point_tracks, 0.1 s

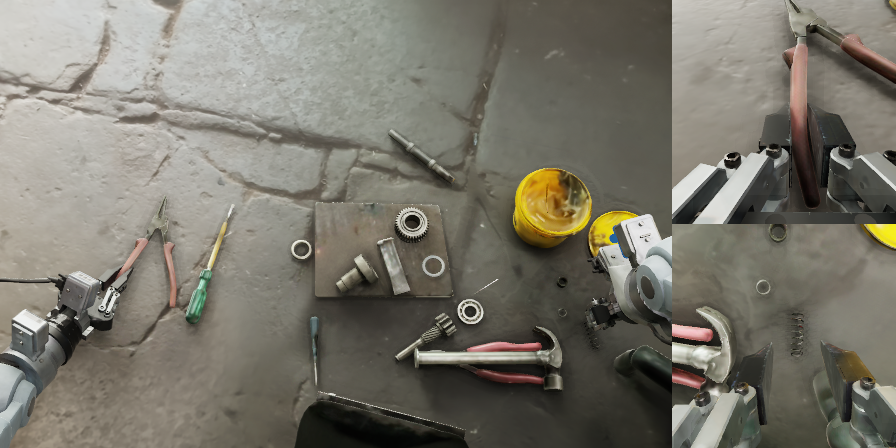R 387 139 1139, 1 28 96, 96 -26 7, 33. L -333 73 1240, 38 -53 76, 90 41 -16, 12. Camera 1187, 0 -37 -93
0: (630.7, 304.2, 1.024)
1: (584.4, 324.3, 1.138)
2: (618.6, 314.6, 1.141)
10: (78.1, 317.2, 1.149)
11: (134.4, 274.3, 1.237)
12: (117.4, 265.9, 1.242)

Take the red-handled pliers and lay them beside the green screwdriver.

0: (629.8, 305.1, 1.032)
1: (583.9, 324.9, 1.146)
2: (618.4, 315.1, 1.149)
10: (78.1, 317.1, 1.149)
11: (139.3, 276.7, 1.236)
12: (112.6, 263.4, 1.244)
